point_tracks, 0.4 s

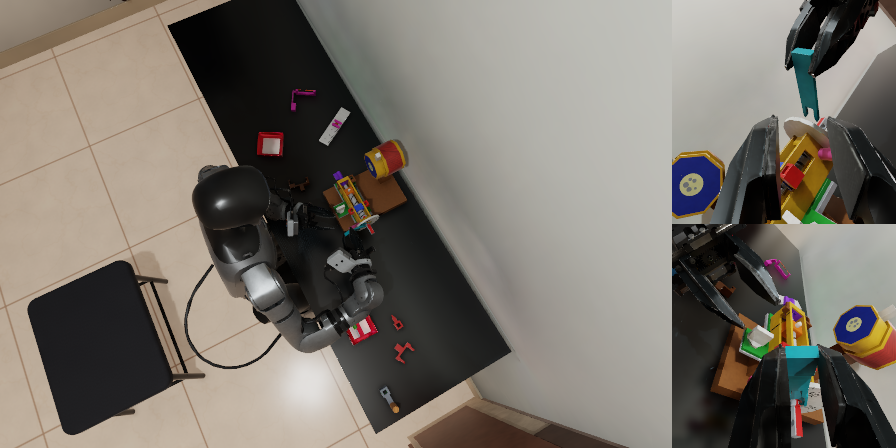R 33 24 1123, -27 -84 47, 63 -52 -57, 17. L -12 -6 1159, 92 23 -31, -5 87 49, 29. Camera 1257, 0 -28 -96
0: (362.4, 274.3, 1.066)
1: (344.2, 236.7, 1.133)
2: (353.5, 229.5, 1.112)
10: (291.9, 211.9, 1.196)
11: (331.0, 229.5, 1.170)
12: (331.9, 213.7, 1.147)

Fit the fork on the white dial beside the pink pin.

0: (362.8, 272.5, 1.071)
1: (347.1, 233.7, 1.134)
2: (351.9, 229.8, 1.122)
10: (290.8, 213.1, 1.191)
11: (330.1, 231.9, 1.171)
12: (332.8, 215.4, 1.154)
